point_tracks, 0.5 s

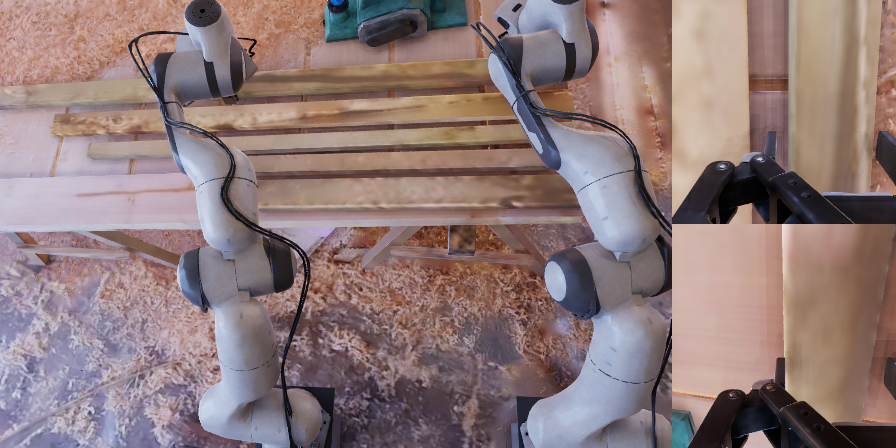R 406 -351 1284, 7 14 99, -1 99 -14, 72. L -250 -344 1390, -1 15 99, 1 -99 15, 73. Camera 1986, -15 -33 -93
0: (528.5, 46.5, 1.165)
1: (513.6, 50.8, 1.290)
2: (514.9, 89.4, 1.277)
10: (225.7, 63.5, 1.271)
11: (235.6, 66.8, 1.397)
12: (234.1, 102.4, 1.383)

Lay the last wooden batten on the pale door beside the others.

0: (533.7, 41.0, 1.083)
1: (516.6, 45.9, 1.208)
2: (518.0, 87.0, 1.196)
10: (213.5, 59.1, 1.192)
11: (225.0, 62.9, 1.318)
12: (223.2, 100.5, 1.304)
